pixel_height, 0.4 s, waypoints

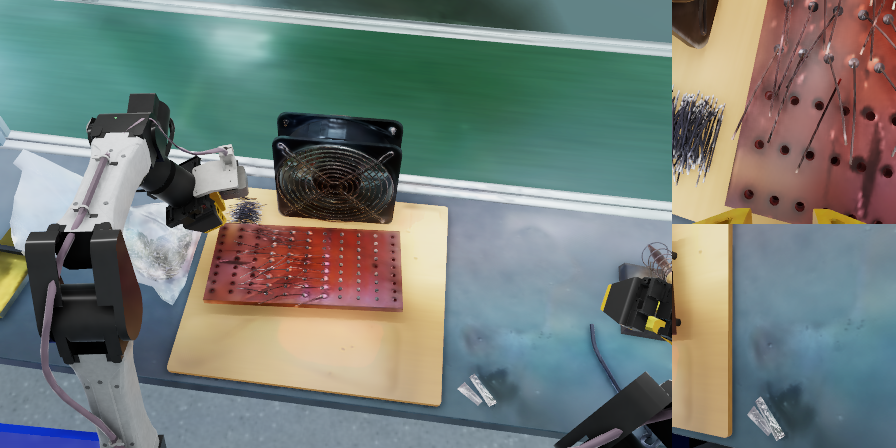R 390 742 346, -39 76 52, 85 52 -12, 94. L -189 832 567, 49 86 11, 15 4 -99, 18. Camera 968, 0 84 55, 100 0 0

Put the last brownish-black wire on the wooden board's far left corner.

R637314226500500500500 L230221108505547495501
